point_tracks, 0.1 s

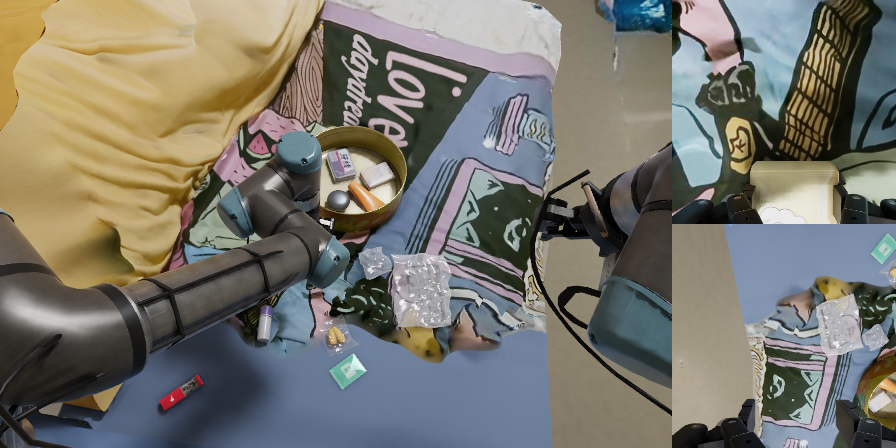R 306 20 597, 9 21 97, -95 -27 15, 68. L -76 35 1022, -6 49 87, -98 -18 4, 59. Camera 914, 0 -50 -86
0: (622.8, 219.4, 0.480)
1: (611.3, 249.5, 0.590)
2: (540.2, 230.6, 0.603)
10: (300.6, 211.5, 0.918)
11: (283.5, 236.5, 1.024)
12: (318.8, 243.2, 1.021)

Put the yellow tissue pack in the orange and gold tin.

0: (622.9, 219.3, 0.480)
1: (611.3, 249.5, 0.590)
2: (540.1, 230.5, 0.604)
10: (301.2, 192.3, 0.869)
11: (292.7, 221.7, 0.974)
12: (310.8, 226.2, 0.972)
